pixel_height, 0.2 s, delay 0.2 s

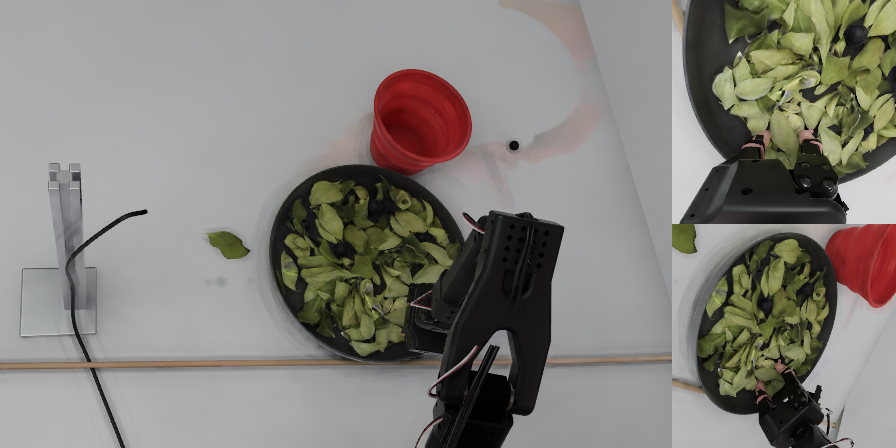R 296 734 251, 12 96 25, 10 -26 96, 27. Camera 753, 25 87 42, 96 -27 0

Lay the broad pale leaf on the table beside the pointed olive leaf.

R413316020506500499498
